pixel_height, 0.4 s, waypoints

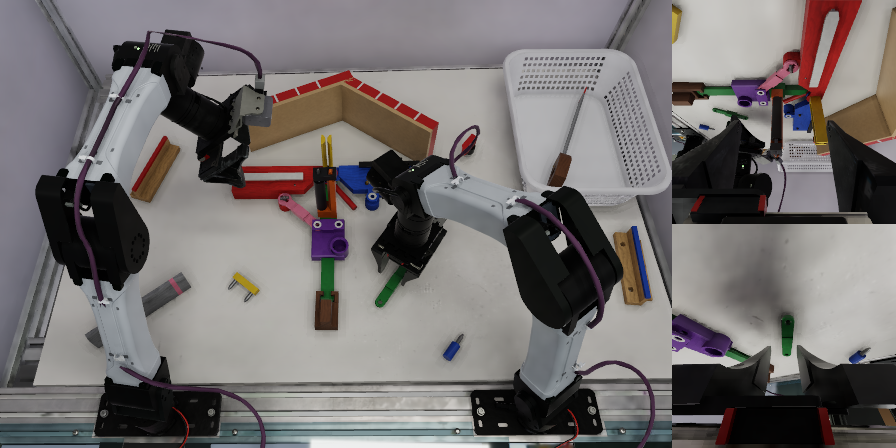R 77 898 414, -2 100 2, 82 3 -57, 41. L -182 756 563, 64 77 0, 1 0 100, 87. Camera 929, -3 87 50, 100 3 0

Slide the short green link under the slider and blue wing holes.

R396280015498501499499 L244160172499500500501
